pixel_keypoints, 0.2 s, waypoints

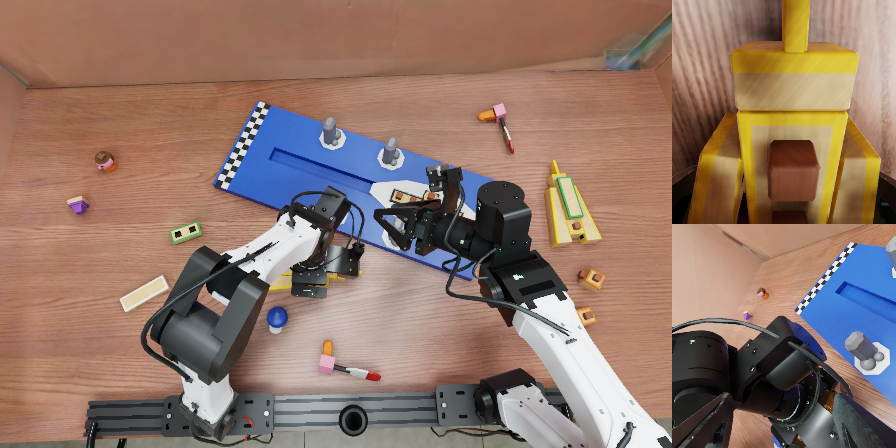R 86 -18 706, -80 -31 51, 58 -19 79, 57. L -49 97 920, -1 38 93, -6 92 -38, 93. Camera 909, 0 -36 -93

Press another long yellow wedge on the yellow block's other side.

R624519500540489497565477502 L472538489475607491479524492
